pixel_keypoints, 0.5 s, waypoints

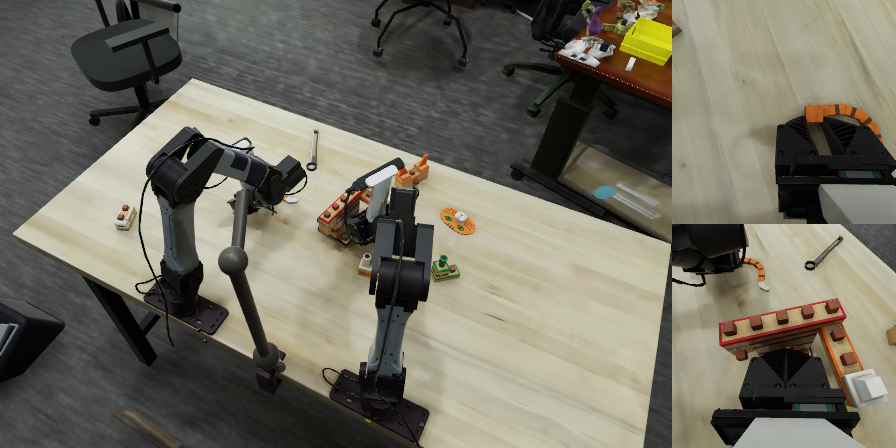R 40 -14 1296, -52 -18 83, 79 -47 39, 0. L -250 -67 1400, -49 2 87, 75 -51 43, 25. Camera 1064, 0 -63 -78

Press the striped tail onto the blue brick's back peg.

R544505500513495500519489500 L422444479411450478404456486
